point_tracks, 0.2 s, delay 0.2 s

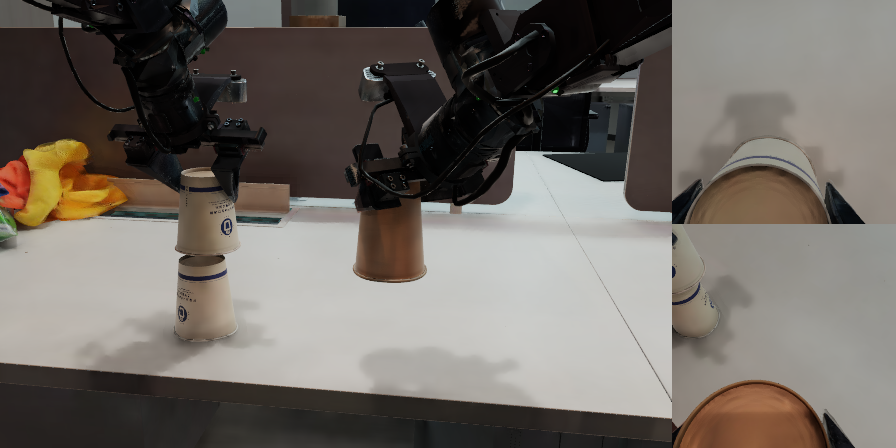R 51 -23 665, -43 39 82, 85 -14 51, 57. L -143 -38 763, 17 67 72, 95 9 -30, 56. Camera 339, 0 -96 -27
0: (460.2, 139.4, 0.566)
1: (355.9, 205.0, 0.645)
2: (420.1, 195.1, 0.684)
10: (170.3, 103.6, 0.676)
11: (238.3, 192.3, 0.751)
12: (176.9, 187.1, 0.774)

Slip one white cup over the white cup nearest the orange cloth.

0: (460.2, 139.4, 0.566)
1: (356.8, 204.9, 0.645)
2: (419.4, 195.2, 0.684)
10: (161.7, 104.9, 0.677)
11: (230.2, 193.9, 0.751)
12: (170.8, 188.5, 0.775)
